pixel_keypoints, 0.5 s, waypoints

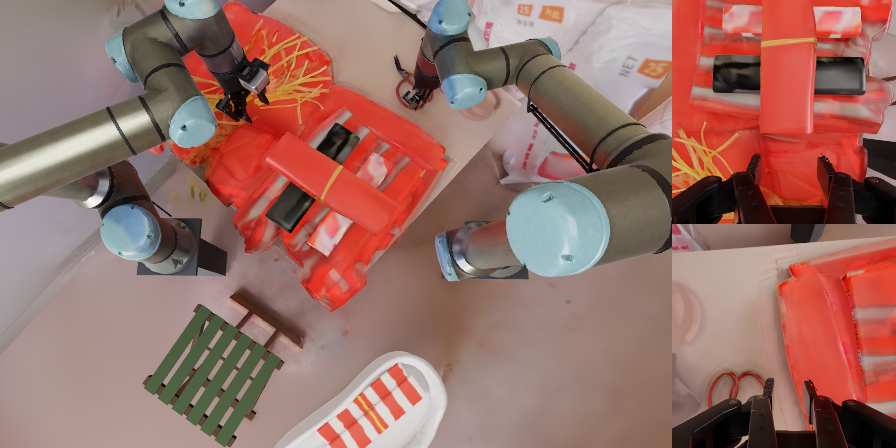R 220 -322 1041, 1 22 98, -75 65 -14, 30. L -184 -261 903, 15 31 94, -57 80 -17, 55. Camera 1084, 0 -22 -98

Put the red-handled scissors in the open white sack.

R595229562592264555579279556 L400278499410349499430312499
